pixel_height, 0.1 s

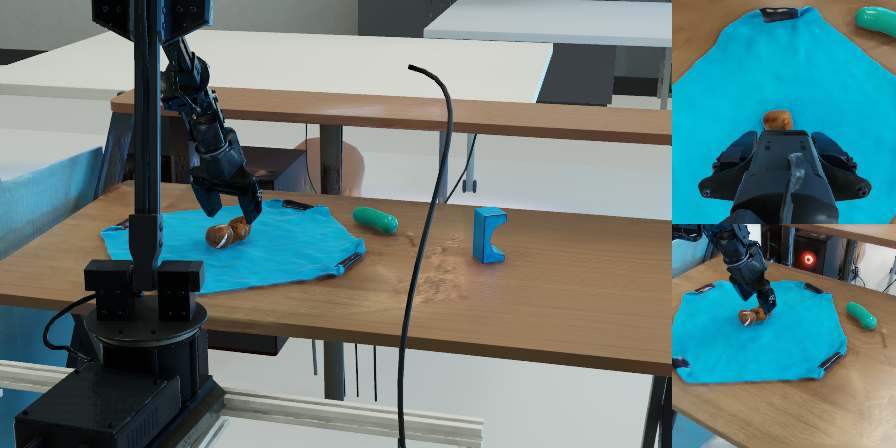R -129 405 1245, 20 92 34, 86 0 -50, 50. Camera 453, 0 32 95, 100 0 0

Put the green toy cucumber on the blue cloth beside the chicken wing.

R231202056504499501501
